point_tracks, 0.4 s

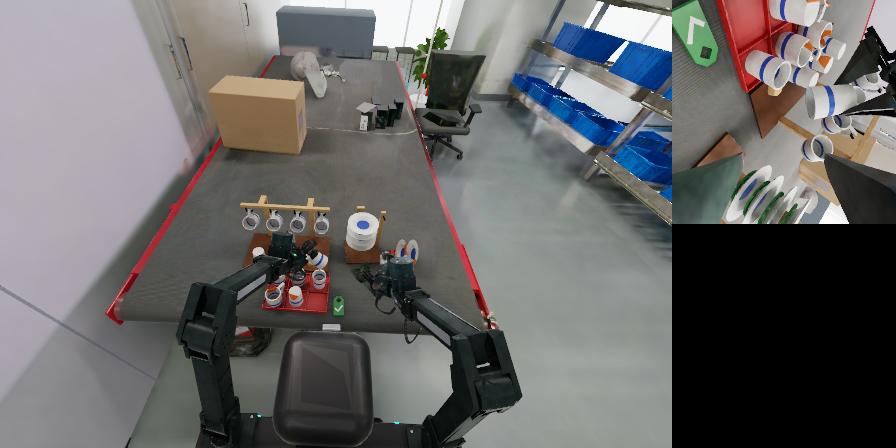R 75 173 874, -63 -9 77, -58 -61 -54, 66. L -85 112 943, 48 -1 87, -69 60 39, 46. Camera 930, 3 -69 -72
0: (387.2, 286.9, 0.781)
1: (365.7, 283.2, 0.897)
2: (351.6, 270.1, 0.850)
10: (290.7, 260.1, 0.838)
11: (306.1, 260.7, 0.956)
12: (318.3, 250.4, 0.930)

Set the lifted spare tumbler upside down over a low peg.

0: (392.0, 288.1, 0.776)
1: (375.5, 282.9, 0.900)
2: (356.4, 277.0, 0.856)
10: (296.9, 256.3, 0.851)
11: (305.8, 255.9, 0.972)
12: (317.4, 251.5, 0.959)
